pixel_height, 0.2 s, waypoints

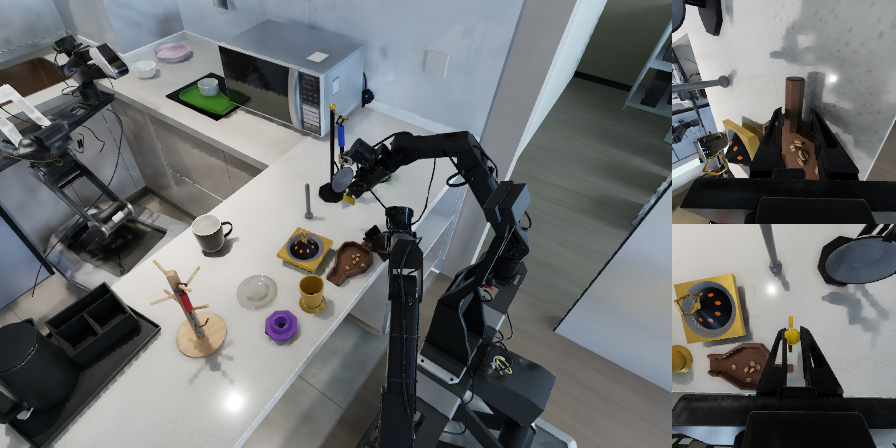R 50 830 912, -48 82 31, 60 5 80, 15. L 108 967 830, -41 70 59, 56 70 -44, 30. Camera 996, 1 73 69, 100 -1 0

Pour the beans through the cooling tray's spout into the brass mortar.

R350193166500499500485 L367243026501499499499
